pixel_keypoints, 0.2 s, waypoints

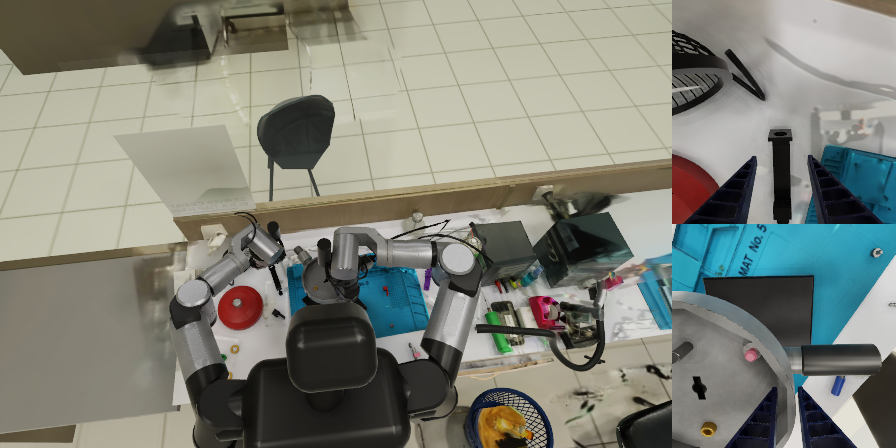R 17 222 1174, 2 50 87, 62 67 -40, 19. L -238 146 1381, -8 28 96, 93 -33 17, 44. Camera 1323, -2 -51 -86

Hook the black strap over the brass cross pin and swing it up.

R505584490501597492510615488 L432550500445554501426565499
